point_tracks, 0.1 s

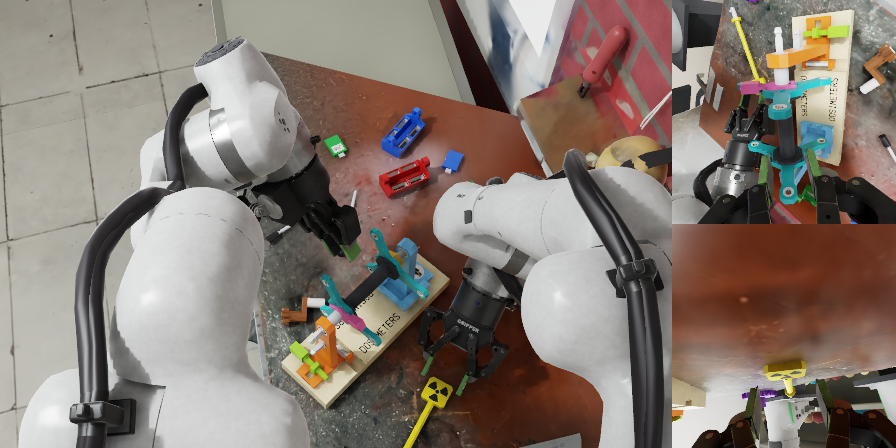R 168 243 1224, -37 89 26, 86 43 -26, 55. L 11 35 1121, 44 70 57, -65 -19 74, 35. Camera 1208, 0 -51 -86
0: (475.0, 313.0, 1.193)
1: (421.7, 367.3, 1.234)
2: (464.8, 390.7, 1.215)
10: (305.0, 187.9, 1.053)
11: (331.1, 244.5, 1.141)
12: (356.3, 252.7, 1.100)

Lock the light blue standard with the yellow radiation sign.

0: (471.9, 318.6, 1.196)
1: (418.7, 372.4, 1.238)
2: (461.8, 395.9, 1.218)
10: (304.9, 187.8, 1.053)
11: (330.9, 244.4, 1.141)
12: (356.3, 252.7, 1.100)
